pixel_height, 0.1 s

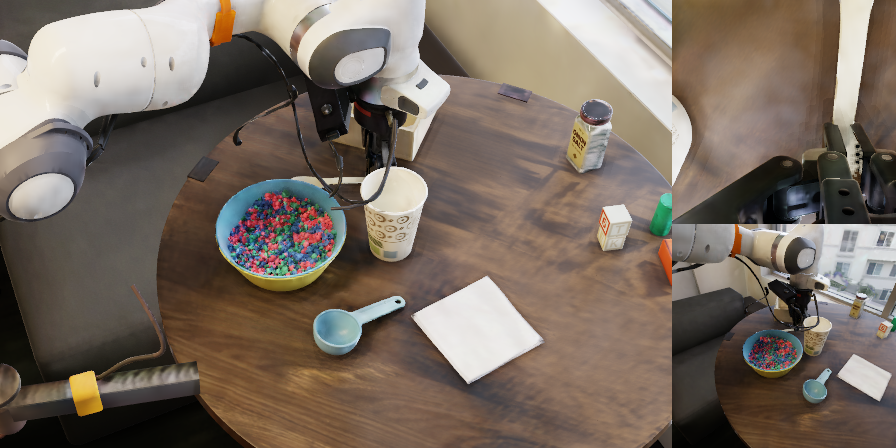R 55 1040 1022, -4 100 -2, -17 2 99, 9. Camera 1066, 0 75 67, 100 0 0

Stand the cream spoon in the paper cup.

R377142084502503491491
